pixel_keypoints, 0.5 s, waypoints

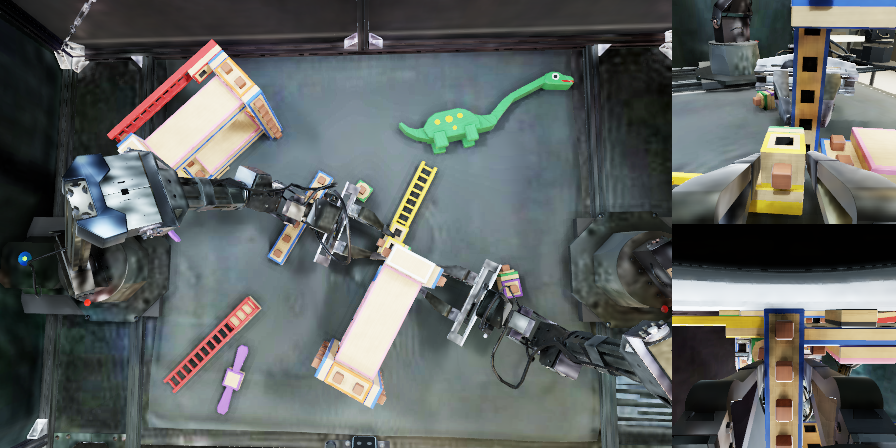R 156 94 796, -86 -44 26, -47 88 -6, 31. L 86 37 804, 92 40 1, -39 91 -9, 30. Camera 862, -6 -10 -99

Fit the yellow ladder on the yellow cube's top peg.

R653629500591572499586587501 L487494500547544501551528497
